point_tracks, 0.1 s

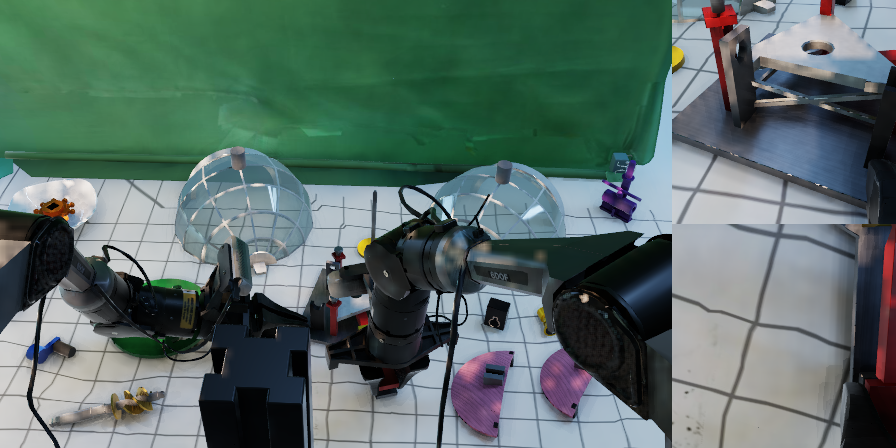R 58 176 856, -3 67 74, 97 -15 18, 24. L -49 128 940, 93 14 33, 17 64 -75, 0. Camera 718, 0 -77 -64
0: (396.1, 317.4, 0.767)
1: (368.0, 381.1, 0.852)
2: (404.5, 373.8, 0.860)
10: (203.3, 315.4, 0.900)
11: (298.5, 331.0, 0.933)
12: (296.5, 319.3, 0.948)

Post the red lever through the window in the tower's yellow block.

0: (393.9, 310.6, 0.774)
1: (368.8, 373.3, 0.860)
2: (399.1, 367.3, 0.867)
10: (203.5, 320.8, 0.905)
11: (297.2, 338.2, 0.940)
12: (295.1, 326.6, 0.955)
